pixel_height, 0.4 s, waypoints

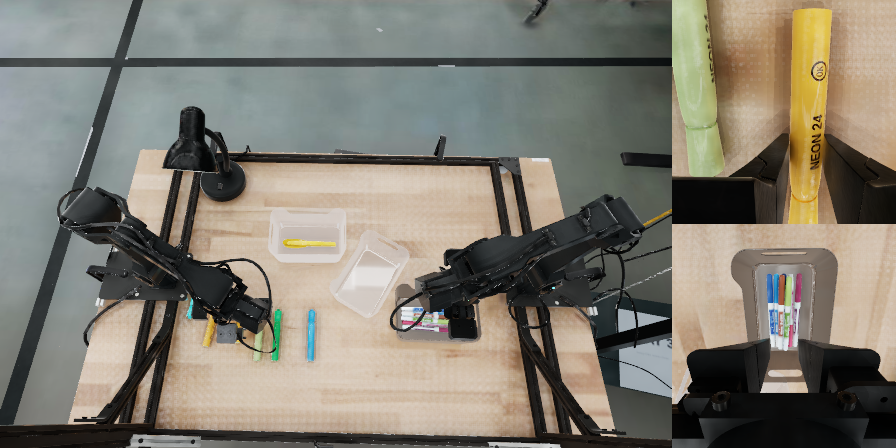R 248 856 225, 0 100 0, -5 0 -100, 24. L -232 1008 232, -1 100 1, -100 -1 0, 16. Camera 1023, 0 90 43, 100 -1 0

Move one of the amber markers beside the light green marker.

R451303167500499499501 L238325050501501501484
